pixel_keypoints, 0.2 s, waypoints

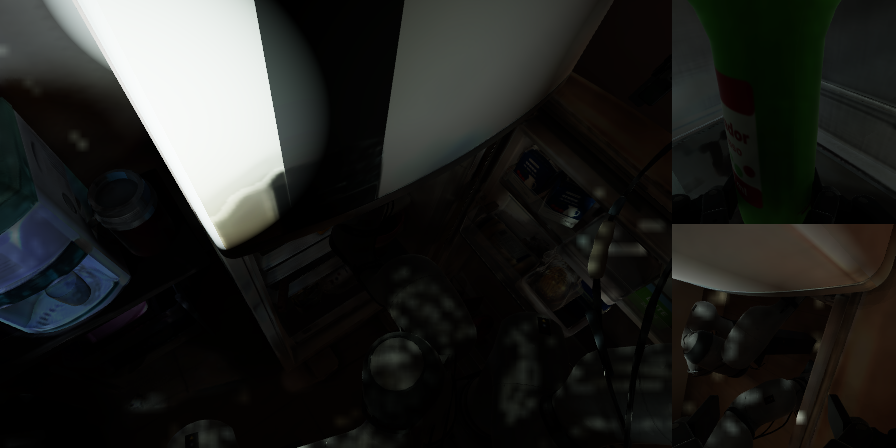R 405 -162 558, -56 67 49, 48 -22 85, 89. L 17 -210 1090, 18 -56 81, 98 18 -9, 58. Camera 906, 0 -49 -87

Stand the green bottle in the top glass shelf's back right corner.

R875201500805319500794322500 L500394538513367537499364533
